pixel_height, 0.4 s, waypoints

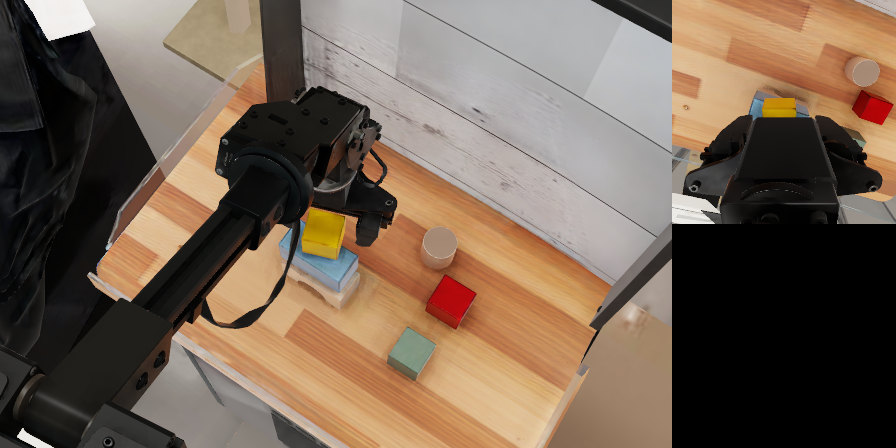R -6 665 264, 0 100 0, 97 0 -25, 52. Camera 773, 0 93 36, 100 0 0

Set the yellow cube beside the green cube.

R323229084500498499501
